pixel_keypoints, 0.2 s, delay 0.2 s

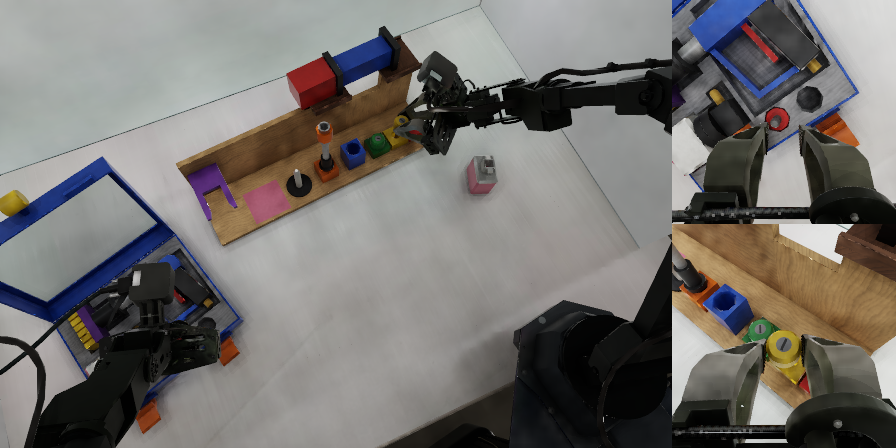R 123 -187 799, -70 -1 71, 39 -84 37, 27. L -239 176 654, -11 11 99, 99 -5 12, 26. Camera 763, -1 -35 -94

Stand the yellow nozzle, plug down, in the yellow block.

R620331509561354516565341503 L315681513356668508326675509
